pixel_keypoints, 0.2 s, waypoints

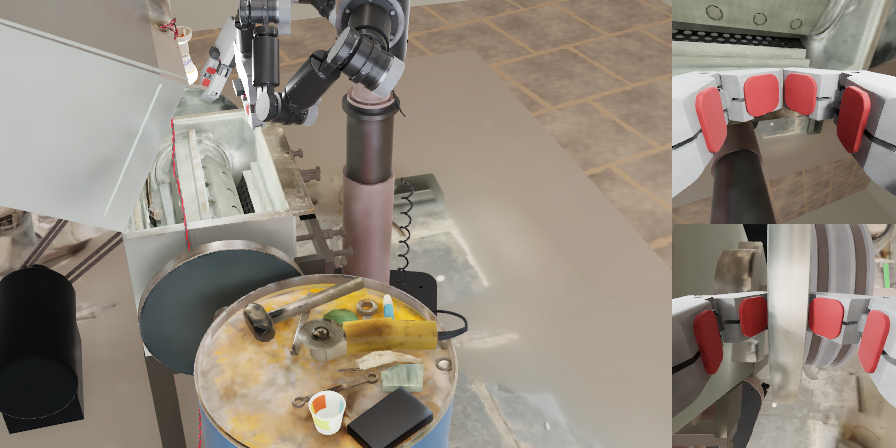R -421 -404 2663, -48 77 42, -25 -59 77, 16. L -233 -293 2365, -2 53 85, -28 -82 50, 0. Base. Head 24 60. Camera 1378, 0 -79 -61

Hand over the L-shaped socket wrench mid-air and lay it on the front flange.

R386265501370314502369309499 B500500500 E499500
